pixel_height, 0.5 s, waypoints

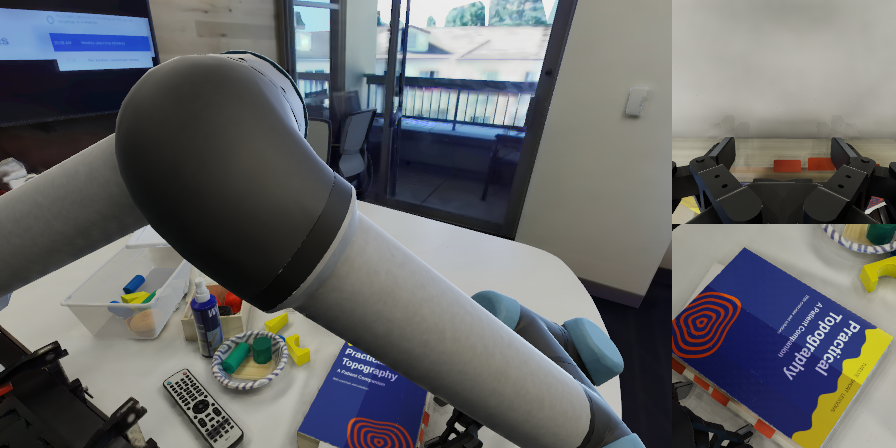R 168 569 394, -53 82 22, -39 0 -92, 85. Camera 593, 0 44 90, 100 0 0

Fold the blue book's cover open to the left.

R434416039500500500500
